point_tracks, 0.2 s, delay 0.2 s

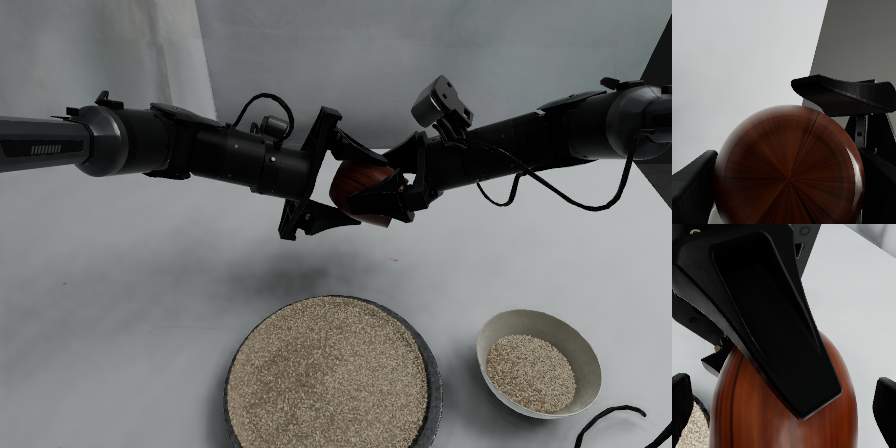R 42 -49 544, -87 20 44, 30 -49 82, 100. L 29 -44 551, 89 15 43, 35 -82 -45, 75. Camera 494, -2 -73 -69
0: (471.3, 156.4, 0.491)
1: (357.7, 205.9, 0.495)
2: (381.6, 163.8, 0.592)
10: (265.5, 168.4, 0.500)
11: (375.2, 153.2, 0.530)
12: (346.0, 220.3, 0.573)

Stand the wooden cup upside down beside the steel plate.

0: (532.4, 141.8, 0.458)
1: (410.1, 195.2, 0.464)
2: (427.3, 151.8, 0.561)
10: (237.9, 170.1, 0.483)
11: (345.2, 175.4, 0.526)
12: (325.1, 210.7, 0.554)
